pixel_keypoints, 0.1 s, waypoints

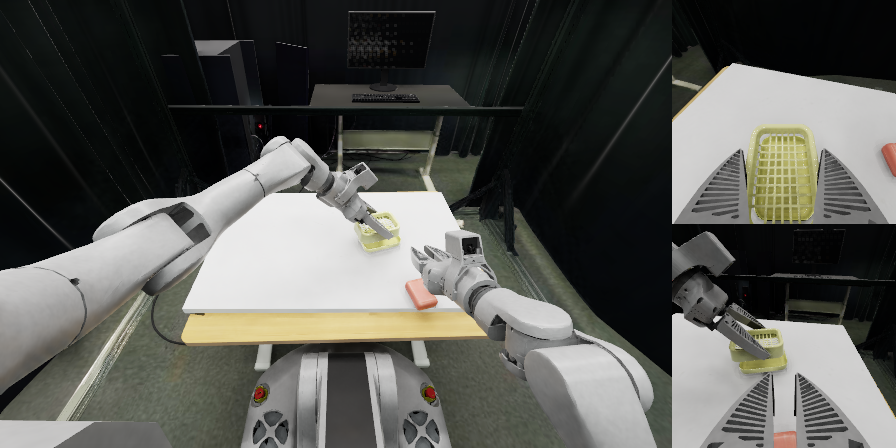R 208 67 664, -12 -23 97, 99 -10 10, 28. L 133 -1 806, 65 41 64, 31 63 -71, 99. Base. Camera 604, 0 -75 -66

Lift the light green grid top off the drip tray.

R593564537565538532580536530 L494476488528522493516487486 B500500500
